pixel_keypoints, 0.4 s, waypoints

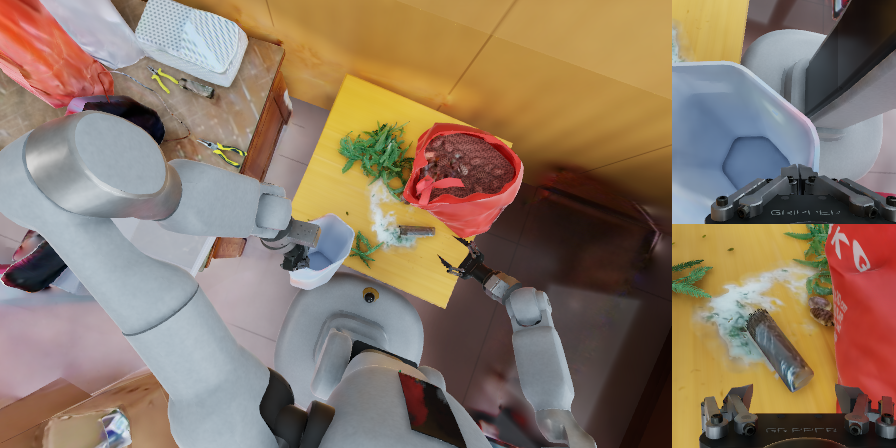R 341 70 1191, -50 -49 71, 58 -80 -14, 72. L -70 107 954, 21 44 87, -30 88 -37, 2. Camera 1271, 0 -7 -100

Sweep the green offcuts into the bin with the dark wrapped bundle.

R636561503598546503614514505 L458530502470567499472560497
